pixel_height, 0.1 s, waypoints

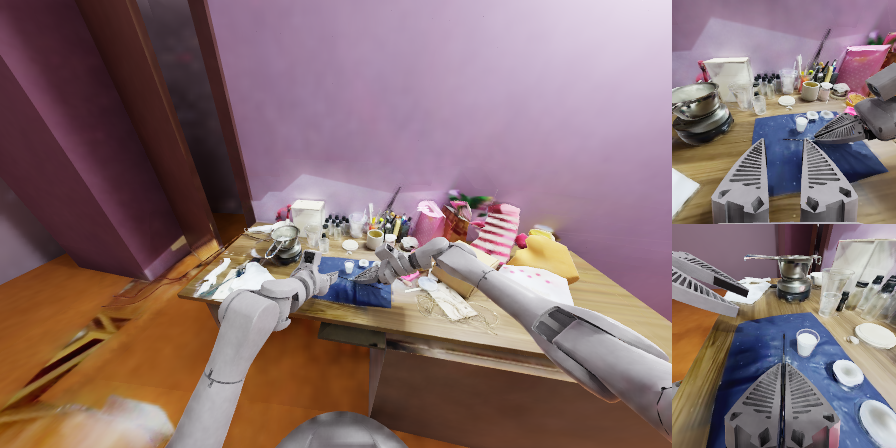R 91 594 576, -72 64 28, 37 0 93, 4. L -35 511 530, 26 54 80, 95 0 -30, 67. Base. Camera 615, 0 50 87, 100 0 0

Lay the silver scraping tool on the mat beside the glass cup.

R358279021500499500518 L326272103500500500501 B500500500
